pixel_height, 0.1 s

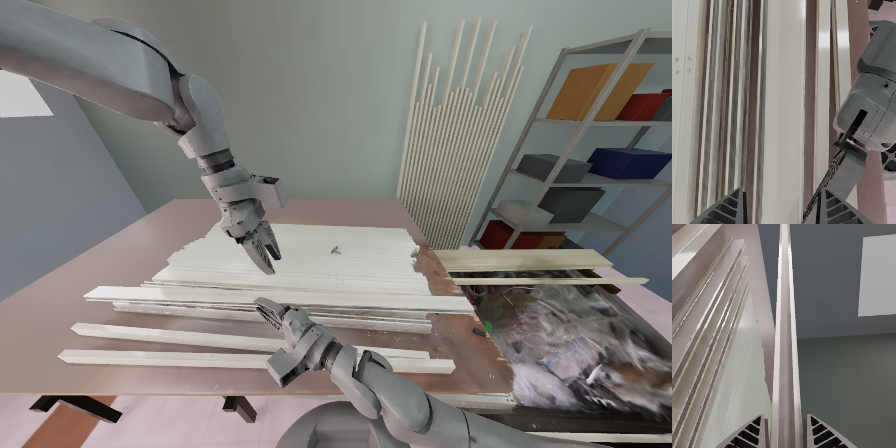R -214 479 324, -83 9 55, -4 -99 11, 20. L -158 331 342, 21 98 0, -5 1 -100, 40. Base. Camera 652, 0 54 84, 100 0 0

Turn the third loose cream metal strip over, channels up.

R258307167483500502480 L273262321500500500502 B500500500
